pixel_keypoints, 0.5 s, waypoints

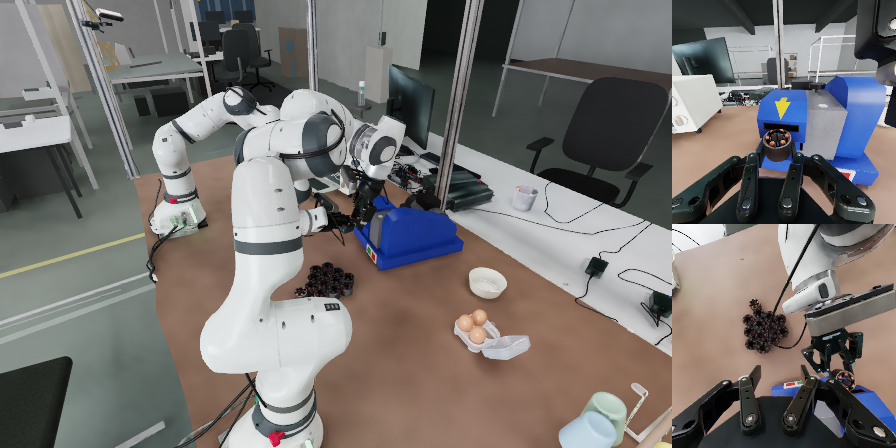R 72 -7 1187, -29 83 47, -22 -54 81, 68. L 69 -11 1351, 82 -3 57, 51 47 -72, 43. Camera 853, 0 -83 -55

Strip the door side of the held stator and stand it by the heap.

R527446523519501526513483518 L474500475506505473504501454
